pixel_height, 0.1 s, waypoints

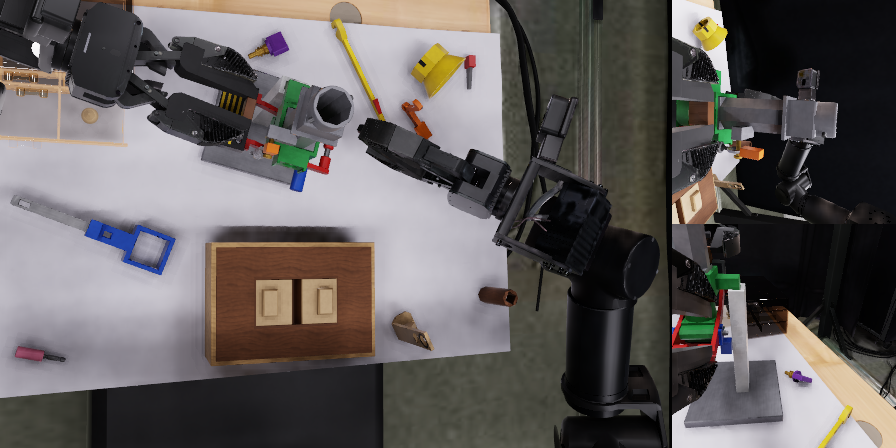R 259 680 130, -77 46 44, 46 88 -12, 27. L 99 628 144, 96 15 -24, -24 -1 -97, 21. Camera 876, 30 95 4, 95 -30 0

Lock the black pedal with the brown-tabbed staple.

R370137196501500499499 L241106246500500499479
